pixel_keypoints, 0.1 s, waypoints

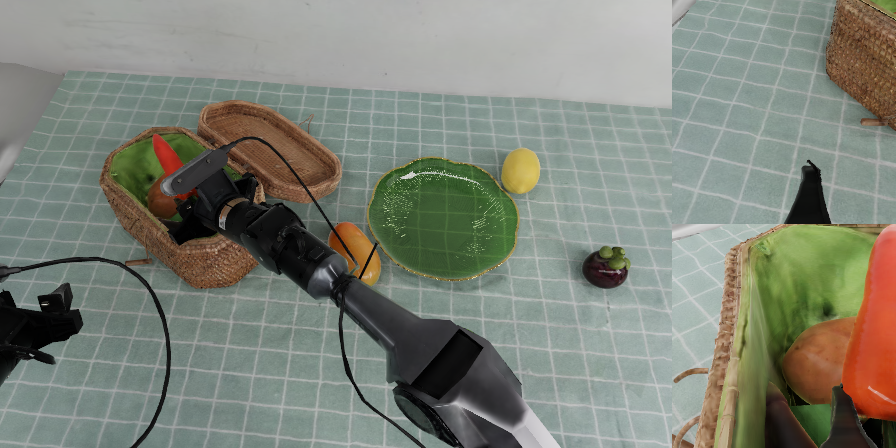R -215 -41 786, -64 -25 73, 69 -60 40, 38. L -347 85 605, -12 -34 93, 99 -12 8, 61. Camera 739, 0 -57 -82

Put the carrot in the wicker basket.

R397485496336476491378434501 L150699500239603500164617500
